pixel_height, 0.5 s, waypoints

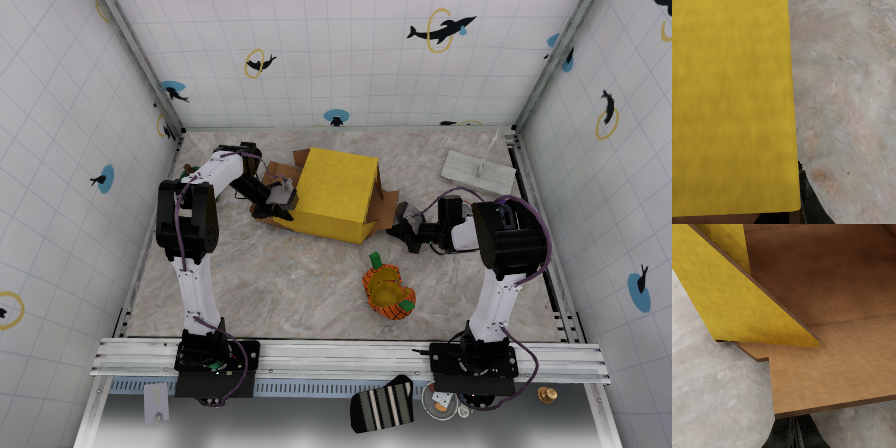R 125 922 507, -84 44 31, 37 6 93, 0. L -157 866 526, 61 77 -19, -27 -2 -96, 2. Camera 946, -3 87 50, 100 3 0

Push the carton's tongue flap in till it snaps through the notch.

R386222053503501500500 L289216080500500500498
